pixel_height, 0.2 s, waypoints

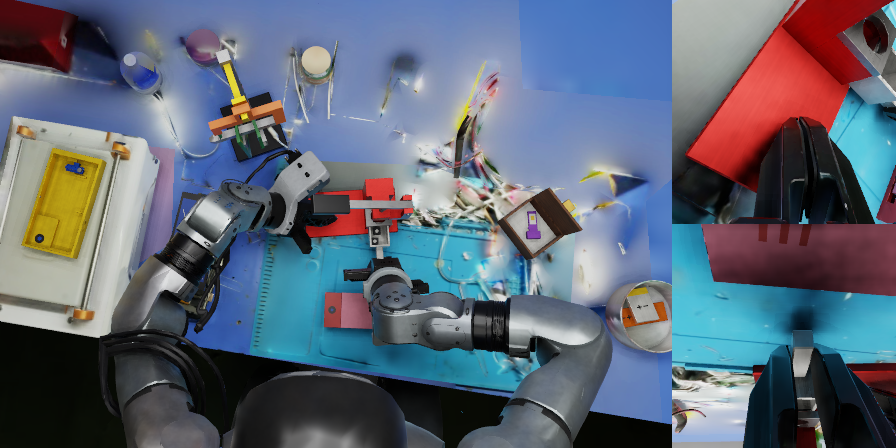R 70 853 63, -3 90 44, -100 -1 -6, 10. L -4 854 128, 71 70 2, 49 -48 -73, 0. Camera 873, 1 99 14, 100 -1 0

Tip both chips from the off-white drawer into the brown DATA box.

R380265019500500500490 L330218017499500501500
